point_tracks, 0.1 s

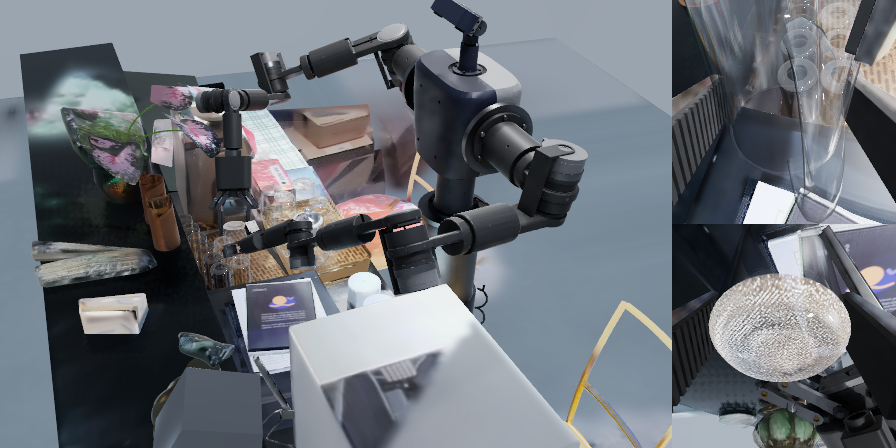R -254 22 1889, 2 100 3, 100 -2 -3, 58. L -251 67 1905, -52 18 84, 81 -20 55, 60. Camera 1382, 0 -83 -56
0: (233.9, 185.3, 1.885)
1: (219.7, 233.2, 1.891)
2: (250.7, 232.6, 1.888)
10: (257.5, 242.7, 1.805)
11: (251.1, 247.0, 1.927)
12: (223.1, 253.8, 1.884)

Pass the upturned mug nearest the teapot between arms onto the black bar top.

0: (233.9, 185.1, 1.885)
1: (216.6, 233.1, 1.890)
2: (254.0, 232.3, 1.888)
10: (257.2, 242.5, 1.805)
11: (247.4, 247.4, 1.922)
12: (226.1, 252.9, 1.888)
